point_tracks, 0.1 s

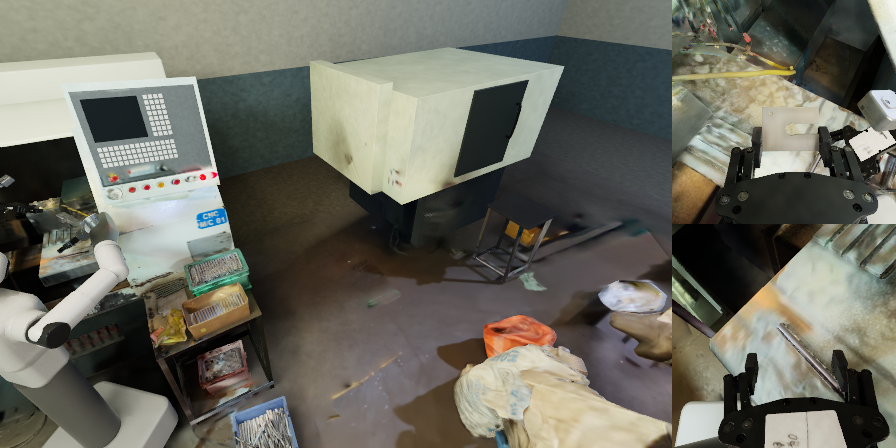R -1284 111 1587, -82 42 38, 19 -42 89, 66. L -1362 -69 1503, 40 5 91, 86 30 -40, 50. Camera 1383, 0 -80 -60
0: (80.9, 236.8, 1.541)
1: (59.3, 251.5, 1.549)
2: (75.6, 242.9, 1.625)
10: (0.5, 206.1, 1.393)
11: (39.5, 211.0, 1.489)
12: (31.8, 206.6, 1.517)

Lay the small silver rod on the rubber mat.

0: (80.0, 236.5, 1.544)
1: (60.4, 251.8, 1.559)
2: (76.6, 242.3, 1.633)
10: (0.5, 206.1, 1.393)
11: (37.1, 209.6, 1.498)
12: (34.1, 207.9, 1.508)
